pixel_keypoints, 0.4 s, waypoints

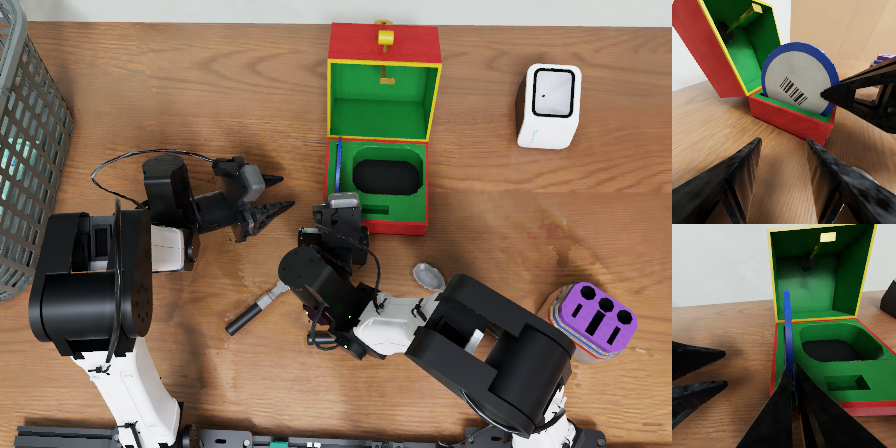R 0 -31 872, 5 -81 58, 100 6 0, 5. L -89 -50 901, 88 -28 37, 41 85 -34, 45. Camera 893, -1 -35 -94

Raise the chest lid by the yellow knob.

R497574517497475516510476515 L375484502455484499440429500
